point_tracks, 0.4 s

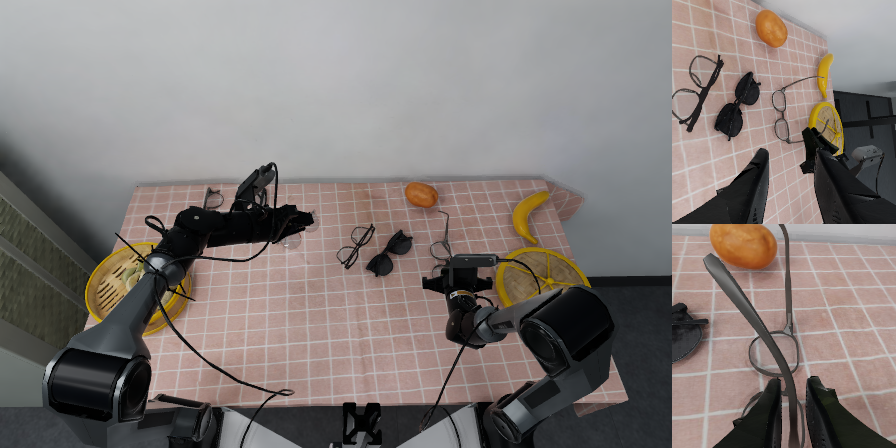R 269 96 942, 13 -43 89, 99 -2 -15, 14. L -65 -4 796, 75 -7 65, 59 -36 -72, 26. Camera 923, -1 -56 -83
0: (459.7, 296.4, 0.835)
1: (444.9, 265.7, 0.944)
2: (459.9, 265.7, 0.939)
10: (248.0, 226.8, 0.717)
11: (309.3, 217.6, 0.779)
12: (296.8, 226.1, 0.812)

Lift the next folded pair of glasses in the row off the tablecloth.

0: (464.0, 308.9, 0.774)
1: (441.8, 273.2, 0.883)
2: (465.7, 273.5, 0.878)
10: (301.9, 214.5, 0.787)
11: (346.5, 225.9, 0.868)
12: (329.3, 226.0, 0.895)
